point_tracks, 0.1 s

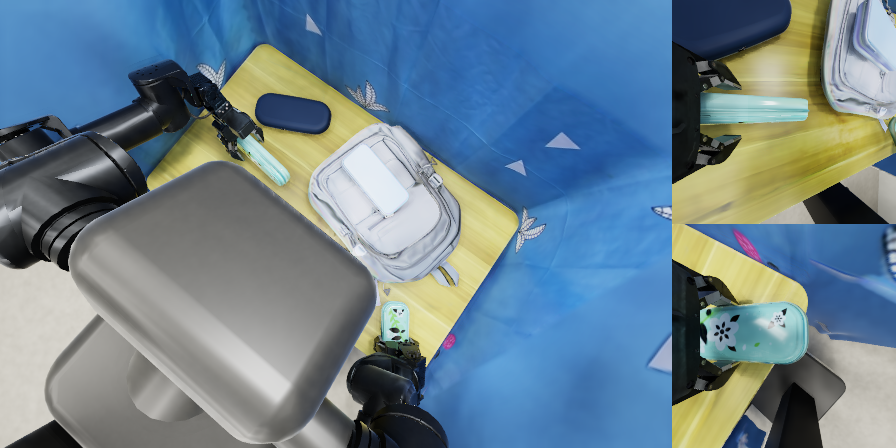R 164 330 845, 1 1 100, -100 -7 1, 79. L -249 -219 873, 28 45 85, -69 71 -15, 71. Camera 893, 0 -13 -99
0: (403.3, 359.8, 0.725)
1: (411.5, 342.1, 0.845)
2: (376.5, 339.6, 0.845)
10: (226.4, 117.8, 0.771)
11: (239.2, 159.4, 0.866)
12: (262.1, 138.3, 0.880)

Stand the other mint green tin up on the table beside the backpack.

0: (404.2, 360.4, 0.720)
1: (409.0, 342.3, 0.839)
2: (380.6, 340.3, 0.840)
10: (224.6, 115.3, 0.764)
11: (237.5, 157.7, 0.858)
12: (260.9, 136.2, 0.872)
